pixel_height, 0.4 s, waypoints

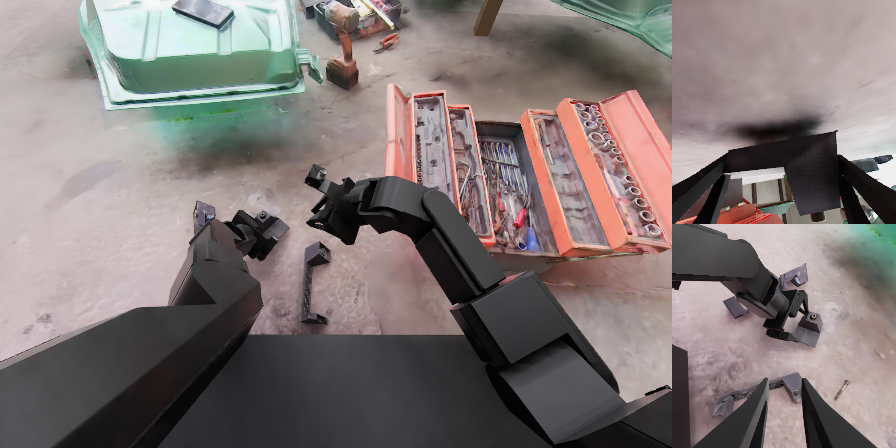R -40 487 291, -73 65 23, 31 0 95, 25. L -197 724 385, 29 78 55, -75 -17 64, 81. Base. Camera 758, 0 87 49, 100 0 0

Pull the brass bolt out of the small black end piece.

R283217226503501502499 L264239085500540499479 B500500500
